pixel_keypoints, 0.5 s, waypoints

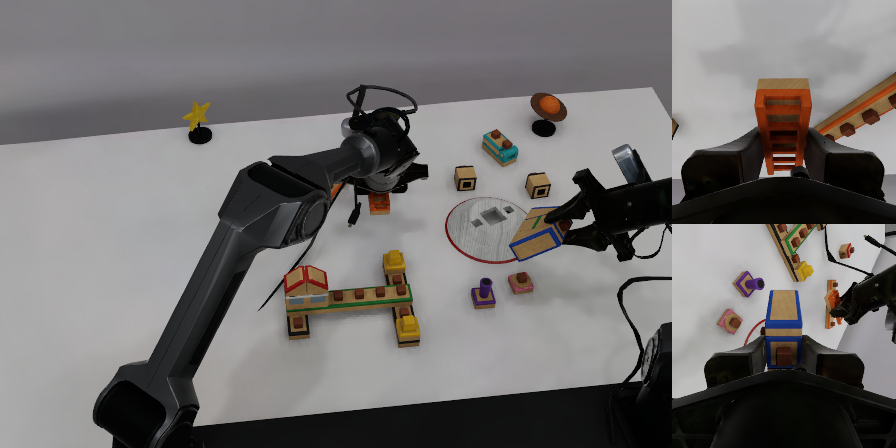R 321 3 1208, -68 21 71, -55 -79 -29, 31. L 67 -64 1379, -2 19 98, -100 5 -3, 31. Camera 1047, 0 -68 -73

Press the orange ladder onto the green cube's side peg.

R801475500727511496720495504 L526392467530410472542415468
